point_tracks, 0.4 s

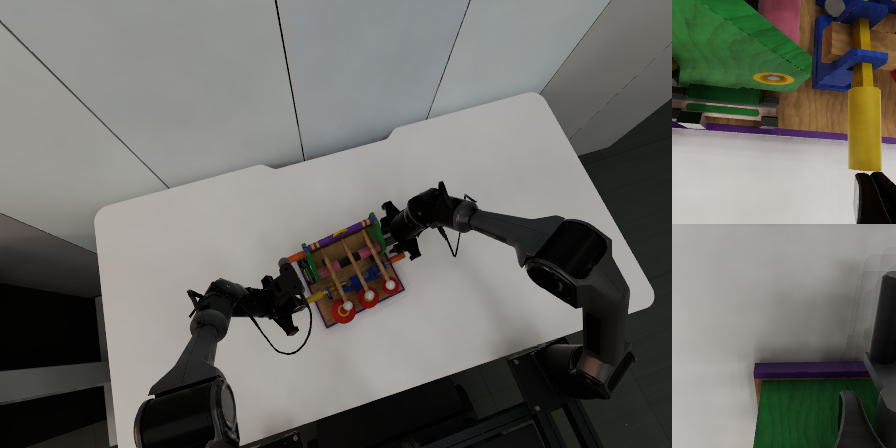R 133 42 888, -22 40 89, 43 86 -28, 42. L -81 187 831, 56 22 80, 49 69 -53, 0. Camera 916, 0 -31 -95
0: (409.9, 221.0, 0.782)
1: (384.4, 230.3, 0.897)
2: (396.3, 252.1, 0.880)
10: (262.8, 303.0, 0.736)
11: (302.5, 308.9, 0.826)
12: (298.7, 301.8, 0.837)

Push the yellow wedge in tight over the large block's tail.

0: (409.9, 221.0, 0.782)
1: (384.3, 230.2, 0.897)
2: (396.3, 252.2, 0.879)
10: (269.7, 298.4, 0.737)
11: (308.8, 304.2, 0.828)
12: (304.9, 297.2, 0.838)
